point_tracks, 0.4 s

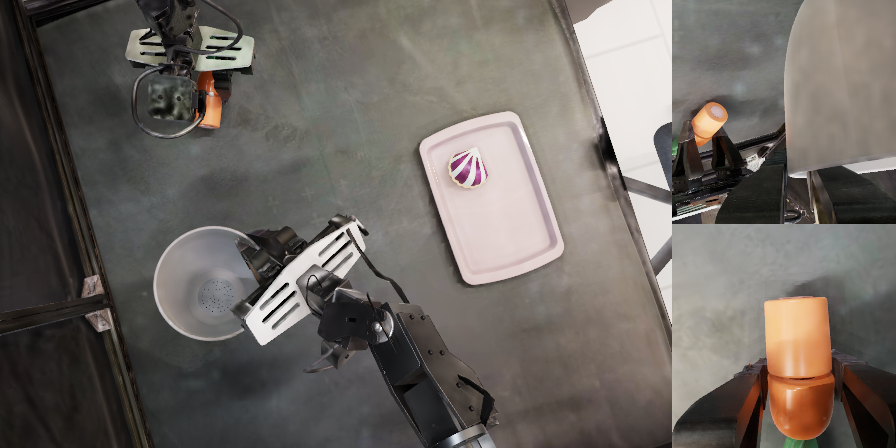R -176 -176 733, -1 37 93, -100 -8 2, 33. L -98 21 595, -67 -26 69, -66 63 -40, 8. Camera 745, 0 -6 -100
0: (186.7, 35.8, 0.621)
1: (227.7, 97.9, 0.732)
2: (189.6, 95.1, 0.733)
10: (318.0, 278.8, 0.512)
11: (239.7, 251.1, 0.590)
12: (257.8, 235.2, 0.601)

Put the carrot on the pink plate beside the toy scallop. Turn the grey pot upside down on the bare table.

0: (215.0, 20.0, 0.579)
1: (242.0, 86.3, 0.691)
2: (226.8, 84.9, 0.692)
10: (317.9, 256.1, 0.517)
11: (235.2, 226.6, 0.587)
12: (249.3, 219.1, 0.599)
